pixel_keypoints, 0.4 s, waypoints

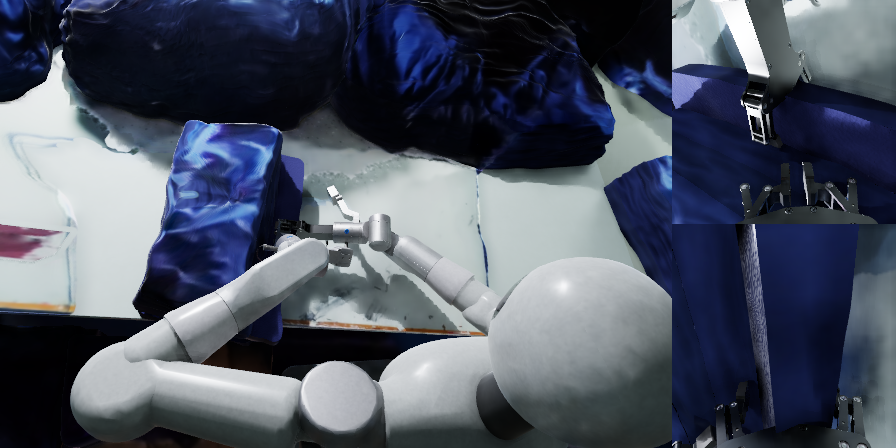R -141 22 1068, -100 -1 7, 6 47 88, 71. L -141 32 979, -31 -13 94, -19 98 7, 12. Camera 1033, 18 -45 -88

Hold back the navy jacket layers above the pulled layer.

R487514497438501496445524496 L451536504441529504443515505
